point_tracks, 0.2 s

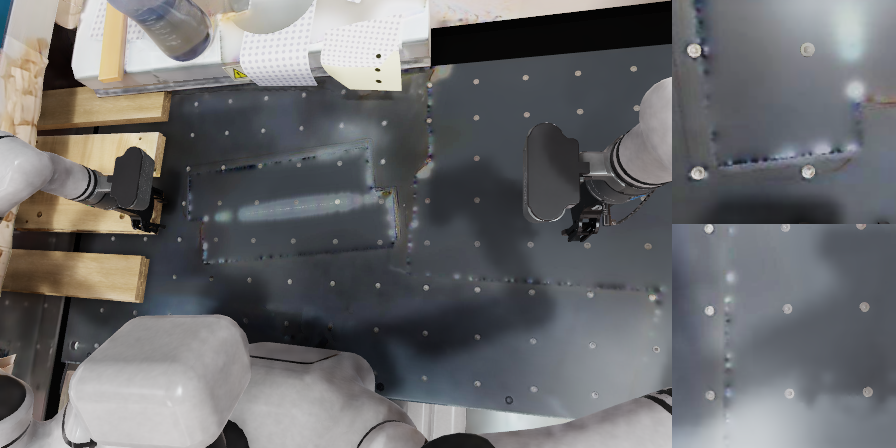R 329 -21 601, 19 20 96, 6 -98 19, 61. L -363 -23 884, 20 19 96, -6 98 -18, 49. Camera 752, -26 -19 -95
0: (605.2, 184.6, 0.486)
1: (571.4, 237.3, 0.594)
2: (568.8, 181.1, 0.609)
10: (120.3, 198.8, 0.769)
11: (157.8, 229.6, 0.878)
12: (162.3, 196.8, 0.890)

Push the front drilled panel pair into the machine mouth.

0: (605.1, 184.9, 0.486)
1: (571.3, 237.7, 0.594)
2: (568.7, 181.0, 0.609)
10: (109.9, 198.4, 0.766)
11: (148.8, 229.6, 0.875)
12: (153.1, 196.3, 0.888)
